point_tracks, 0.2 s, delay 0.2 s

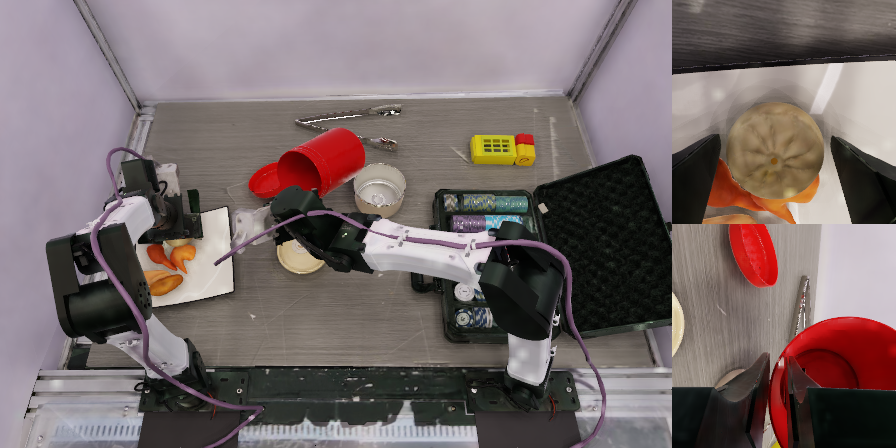R -77 -50 913, -48 -37 80, -4 -90 -44, 11. L -346 22 1053, -2 5 100, 99 -11 2, 81. Camera 943, -3 -50 -86
0: (324.6, 220.9, 0.817)
1: (296.4, 205.1, 0.920)
2: (295.2, 190.3, 0.906)
10: (160.1, 232.2, 0.933)
11: (202.0, 231.6, 1.054)
12: (156.1, 236.7, 1.052)

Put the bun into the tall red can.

0: (324.6, 220.9, 0.817)
1: (296.2, 202.6, 0.917)
2: (295.5, 193.0, 0.909)
10: (160.0, 232.3, 0.933)
11: (199.5, 231.9, 1.054)
12: (158.7, 236.6, 1.052)
